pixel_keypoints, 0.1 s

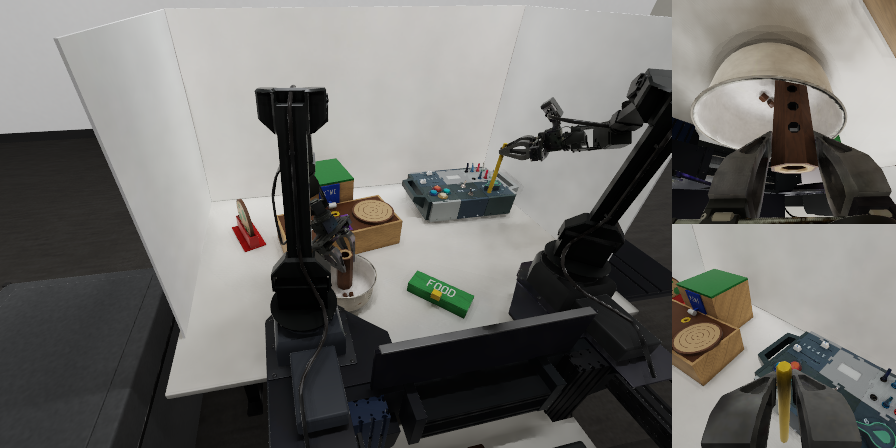R 476 -208 922, -73 -1 69, 61 -47 64, 11. L 26 96 839, 43 85 31, 52 -51 69, 39. Camera 664, 0 -81 -59

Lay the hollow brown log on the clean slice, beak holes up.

R717380500666392504667389496 L490478486512534476508542509
